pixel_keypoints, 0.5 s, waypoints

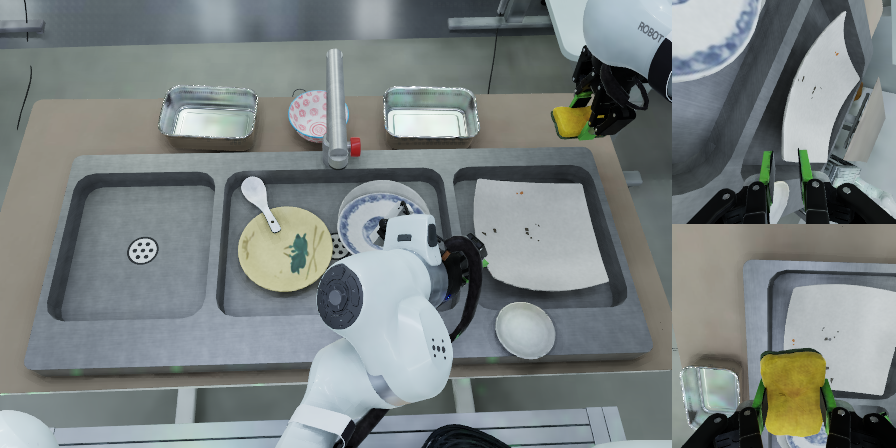R 380 -159 827, -2 48 87, 11 87 -48, 44. L 220 70 850, 63 -4 78, 48 -77 -42, 22. Camera 878, 2 -48 -88

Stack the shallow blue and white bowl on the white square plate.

R781260500741337489747356512 L505589501536541524526579518
